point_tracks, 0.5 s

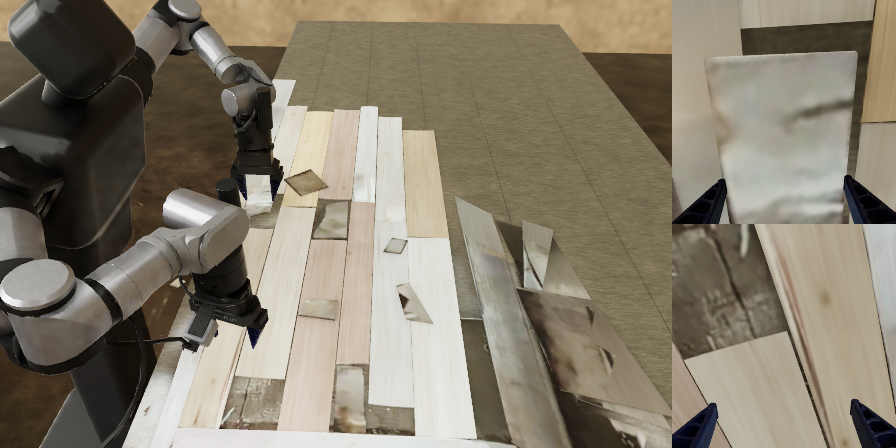R -187 210 1034, 1 81 59, -94 -20 29, 77. L -203 -72 1504, 1 81 59, 100 3 -6, 69. Camera 875, -1 -81 -59
0: (225.8, 290.2, 0.964)
1: (257.6, 345.7, 1.020)
2: (210.9, 332.0, 1.048)
10: (255.4, 157.2, 1.433)
11: (276.3, 197.2, 1.502)
12: (243.0, 196.3, 1.507)

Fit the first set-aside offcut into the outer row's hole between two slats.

0: (225.9, 290.2, 0.964)
1: (257.4, 345.7, 1.021)
2: (211.2, 332.1, 1.048)
10: (260.2, 161.3, 1.445)
11: (278.7, 200.7, 1.514)
12: (249.6, 199.9, 1.518)
